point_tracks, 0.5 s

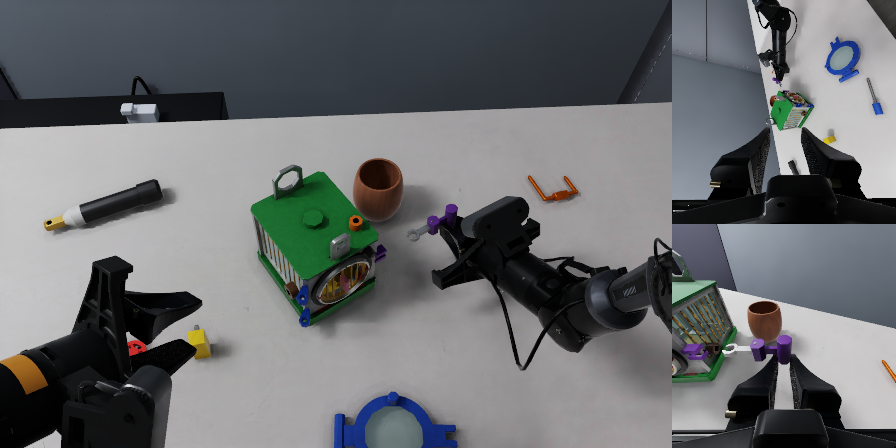R 161 6 805, -49 -43 76, 86 -41 32, 15. L -132 89 493, 55 -20 81, -20 91 36, 40. Camera 719, 0 -59 -81
0: (515.7, 271.0, 0.714)
1: (442.9, 233.8, 0.800)
2: (463.1, 223.4, 0.811)
10: (42.8, 390.9, 0.395)
11: (175.3, 359.4, 0.503)
12: (182.9, 298.9, 0.482)

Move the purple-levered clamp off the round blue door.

0: (499.8, 275.5, 0.725)
1: (430.5, 234.6, 0.807)
2: (441.5, 227.9, 0.814)
10: (43.0, 390.8, 0.395)
11: (175.6, 359.5, 0.503)
12: (183.1, 298.6, 0.482)
